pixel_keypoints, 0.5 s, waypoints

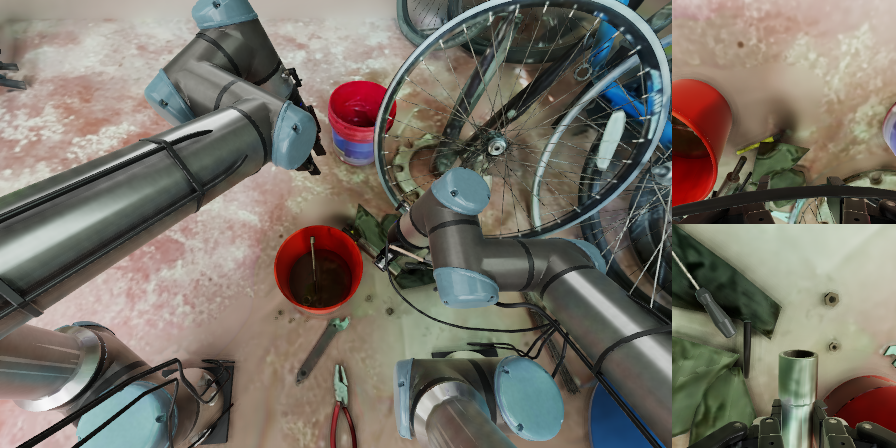R 108 82 681, -25 42 87, -63 61 -48, 27. L -41 -137 623, 37 48 79, 20 -88 44, 50. Camera 743, 3 -45 -89

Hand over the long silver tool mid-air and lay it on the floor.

R539402482514438472513448492 L454343500485390498478424502
